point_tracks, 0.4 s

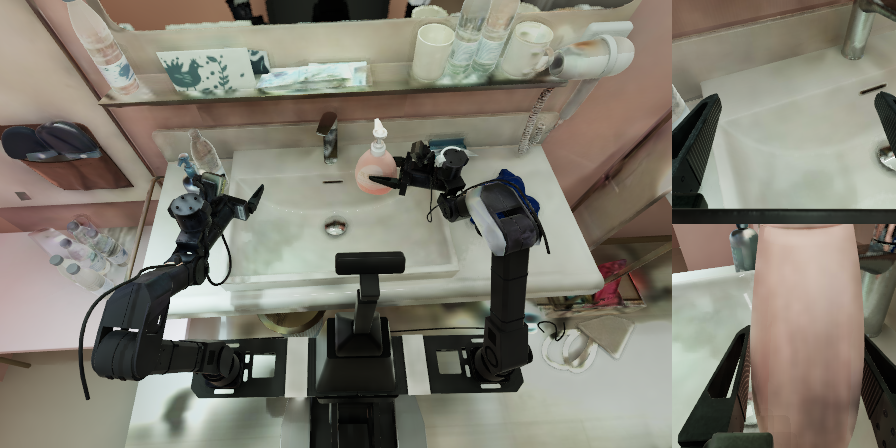R 106 -140 905, -97 -20 14, 24 -83 50, 56. L -221 -92 829, 31 -71 63, 95 27 -16, 93. Camera 879, -1 -51 -86
0: (425.3, 177.3, 0.888)
1: (374.9, 180.5, 0.886)
2: (380.4, 157.8, 0.924)
10: (213.5, 220.6, 0.753)
11: (263.1, 190.5, 0.820)
12: (219.1, 178.1, 0.838)

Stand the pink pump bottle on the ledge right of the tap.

0: (431.3, 163.8, 0.925)
1: (388.4, 147.7, 0.957)
2: (395.4, 140.0, 0.972)
10: (196.6, 229.9, 0.786)
11: (230.6, 194.8, 0.878)
12: (182.1, 198.8, 0.873)
